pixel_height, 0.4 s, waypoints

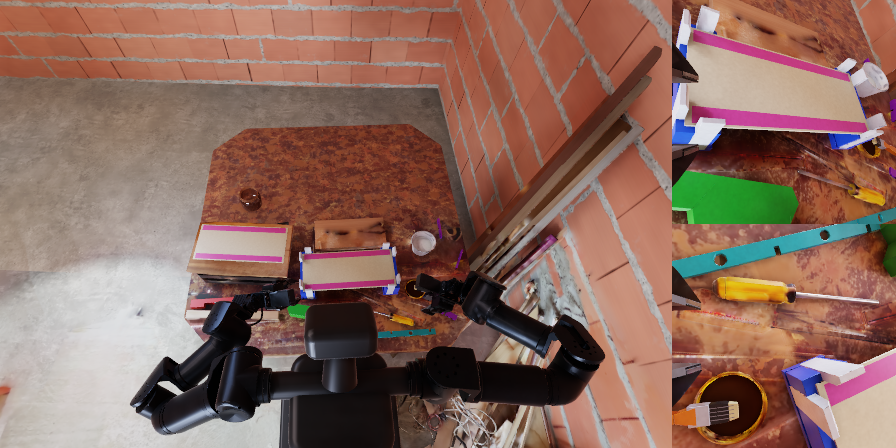R 312 1241 379, -34 94 7, 28 2 96, 41. L -149 1175 407, 60 68 42, 15 42 -90, 47. Camera 1328, -1 87 50, 100 1 0

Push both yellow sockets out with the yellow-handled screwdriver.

R405315060491503464501 L296305077456533503501
